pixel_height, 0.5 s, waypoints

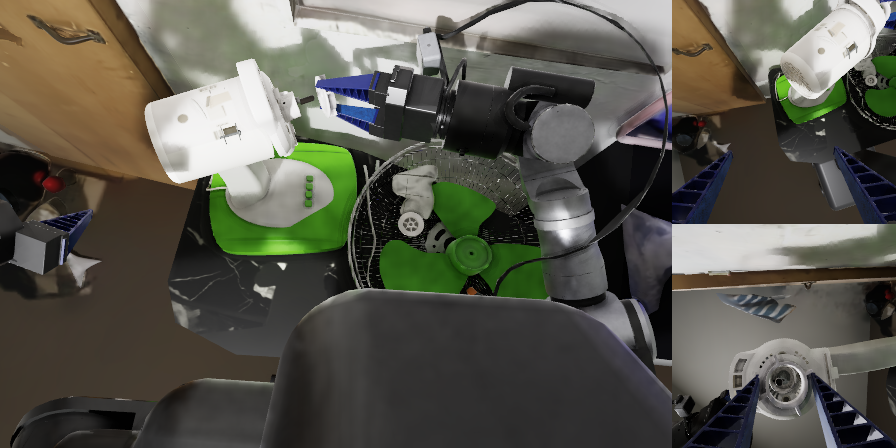R -13 538 307, -95 8 30, 7 100 -3, 51. L -287 410 128, 16 84 52, 94 3 -34, 103. Camera 930, 0 97 24, 100 0 0

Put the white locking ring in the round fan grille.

R399138239511516441459
